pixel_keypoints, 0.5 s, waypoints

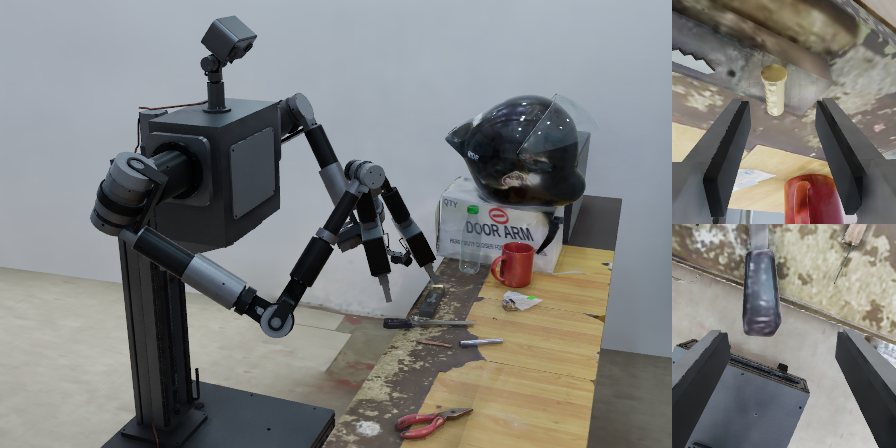R 116 153 1792, 25 91 33, 1 34 -94, 45. L 243 132 1982, 45 81 38, -17 -34 92, 28. Base. Camera 857, 0 -94 -34

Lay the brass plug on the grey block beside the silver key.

R539530500550593498552609502 L565486486585542484589550488 B500500499
